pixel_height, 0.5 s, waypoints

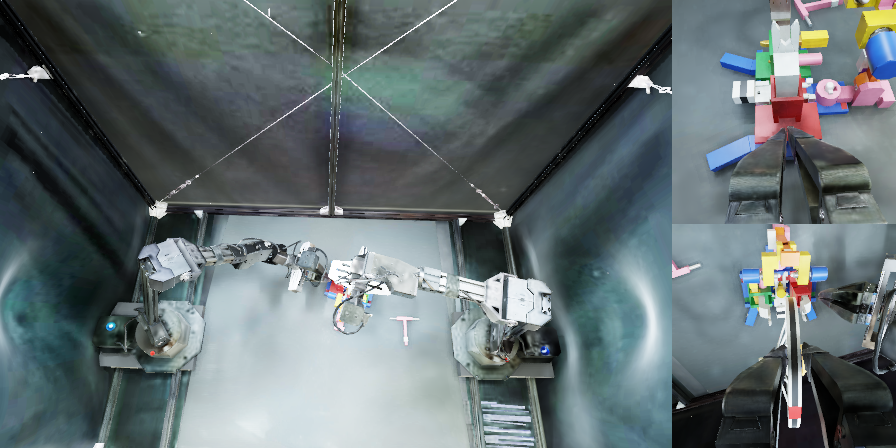R 77 1004 308, -8 99 11, -96 -11 26, 9. L 4 1200 379, 82 53 -21, -26 2 -97, 0. Camera 1269, 2 90 43, 100 -3 0

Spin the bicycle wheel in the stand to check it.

R351285231497499491491 L328279069500501500500
